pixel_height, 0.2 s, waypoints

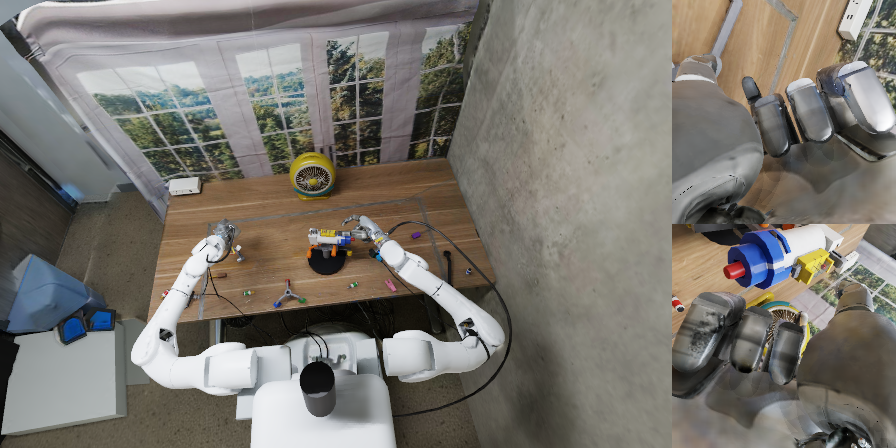R 11 1136 717, -86 50 11, -29 -30 -91, 41, tips -40 -140 239, -38 -192 240, -11 -149 138, 8 -150 135, 27 -154 126. L -471 1279 742, -48 87 11, 12 -6 99, 26, tips -52 149 232, -52 184 233, -27 152 133, -6 155 129, 17 164 122. Camera 1406, -1 84 55, 100 1 0

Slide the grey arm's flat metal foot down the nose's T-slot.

R343229270500500500503t500499500r500500500 L227243099503498518499
